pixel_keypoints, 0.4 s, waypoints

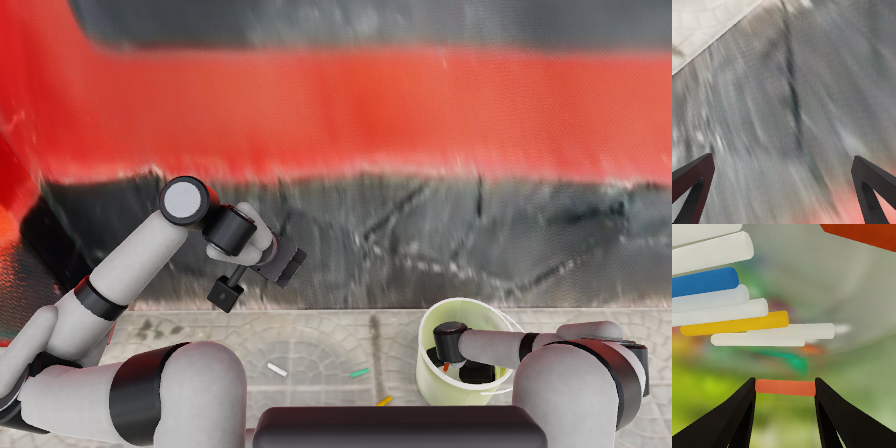R 334 342 1036, 44 69 58, 23 -71 67, 39. L -120 45 806, -1 11 99, -82 -56 5, 89. Camera 1050, 0 -66 -75

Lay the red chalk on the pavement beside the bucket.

R647628380667685400658651400 L420532500407514500456564500
